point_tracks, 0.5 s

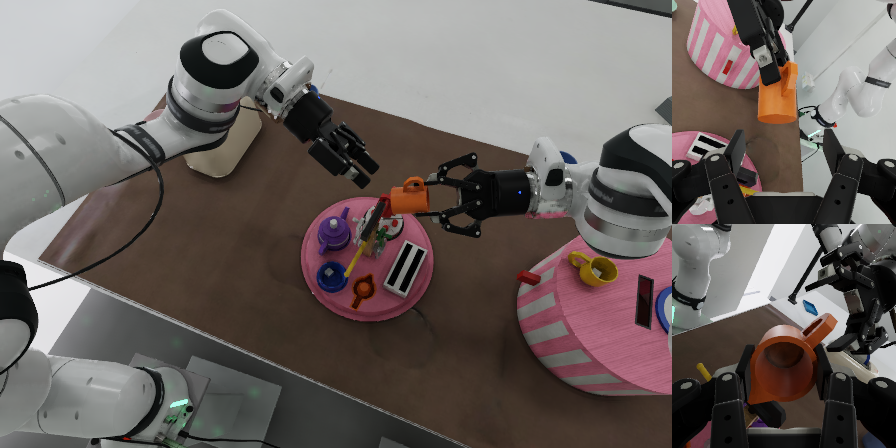R 141 -41 609, -99 7 11, -7 -100 -5, 47. L 56 -81 610, 73 68 9, -30 44 -85, 71. Camera 859, -1 -43 -90
0: (494.8, 194.1, 0.596)
1: (421.6, 219.3, 0.611)
2: (419.2, 179.4, 0.607)
10: (316.8, 125.9, 0.600)
11: (363.0, 185.2, 0.572)
12: (375.3, 167.6, 0.649)

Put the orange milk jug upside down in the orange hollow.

0: (495.7, 194.2, 0.596)
1: (421.6, 207.2, 0.610)
2: (420.7, 191.5, 0.608)
10: (326.3, 127.5, 0.610)
11: (371.9, 185.5, 0.579)
12: (383.6, 169.0, 0.656)
